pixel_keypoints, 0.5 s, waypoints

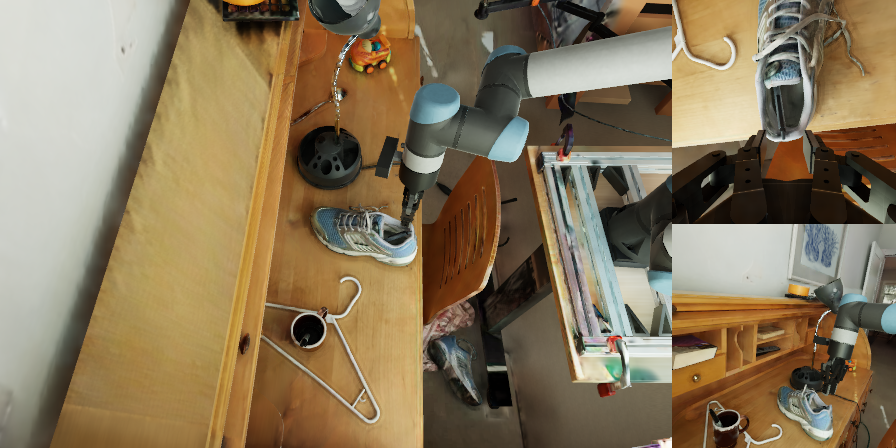R 155 -23 1006, -4 63 78, 28 -74 61, 34. Camera 1049, 1 -44 -90

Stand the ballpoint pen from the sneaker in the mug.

R570433536563506529564487521
